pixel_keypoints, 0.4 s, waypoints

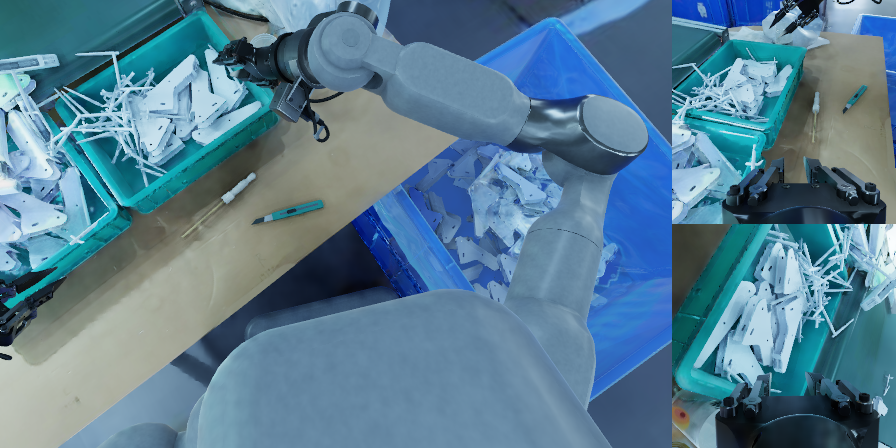R -194 -274 797, -70 -18 70, -63 -30 -71, 38. L -417 77 677, 44 -46 77, 82 55 -13, 21. Camera 857, 0 -24 -97

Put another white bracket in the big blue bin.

R400305610371309585349275579 L142654500233590500211565501
